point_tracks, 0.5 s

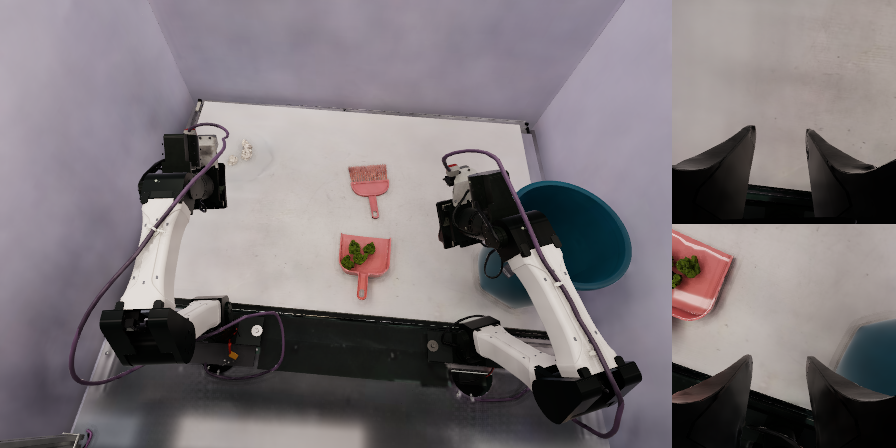R 261 20 824, -17 -11 98, 96 -25 13, 41. L -294 -58 869, -4 -14 99, 100 -4 3, 39. Camera 947, 1 -46 -89
0: (479.8, 241.0, 0.706)
1: (438.3, 236.1, 0.820)
2: (462.7, 229.4, 0.828)
10: (196.7, 204.2, 0.750)
11: (226.3, 199.6, 0.870)
12: (201.4, 200.4, 0.868)

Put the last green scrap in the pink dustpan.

done
